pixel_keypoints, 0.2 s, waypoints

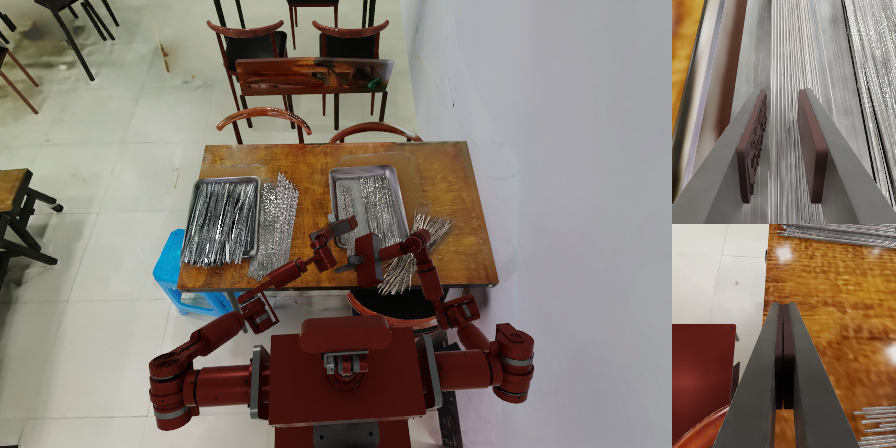R 11 161 1277, -73 33 60, -4 -89 45, 0. L 30 -9 1434, 29 -23 93, 87 -34 -36, 17. Camera 1287, 0 -50 -87

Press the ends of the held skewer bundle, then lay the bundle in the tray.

R531558498504576498504568498 L499508500513493499502500501
